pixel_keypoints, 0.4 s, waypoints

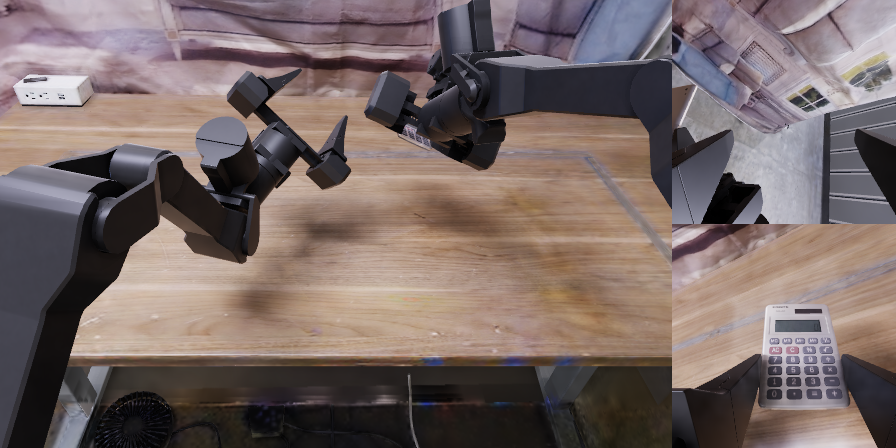R 116 -135 684, -22 -2 98, 90 37 21, 52. L -24 -175 648, 53 -76 38, -71 -64 -30, 86. Camera 495, 3 -76 -65

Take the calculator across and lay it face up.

R634459578590455577628458560 L421400506442271508494348508
